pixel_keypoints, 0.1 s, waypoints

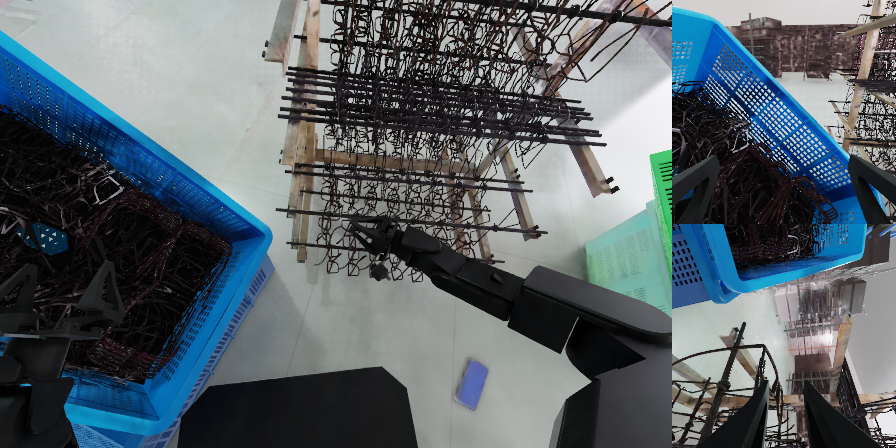R 44 6 637, -91 -35 21, 6 -63 -78, 27. L -381 67 390, -7 -89 45, 99 -3 10, 99. Camera 1137, 8 -47 -88

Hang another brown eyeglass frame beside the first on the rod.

R567544426513526432515501423 L199711503280568502190573502
